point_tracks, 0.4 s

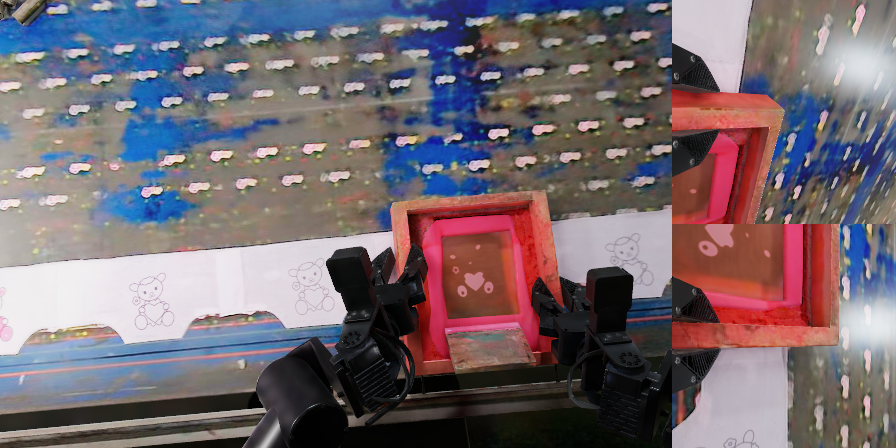R 328 97 966, -4 -40 92, 100 -8 1, 21. L 102 49 968, 27 -51 82, 90 -16 -40, 33. Camera 994, 0 -19 -98
0: (580.7, 330.7, 0.856)
1: (536.3, 288.4, 0.966)
2: (562.8, 286.1, 0.966)
10: (386.4, 303.6, 0.870)
11: (419.1, 253.5, 0.957)
12: (386.2, 258.3, 0.978)

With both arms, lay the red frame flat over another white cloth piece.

0: (580.2, 331.2, 0.857)
1: (528.2, 288.8, 0.966)
2: (569.9, 285.2, 0.966)
10: (386.6, 303.9, 0.871)
11: (417.1, 254.5, 0.960)
12: (388.4, 258.5, 0.979)
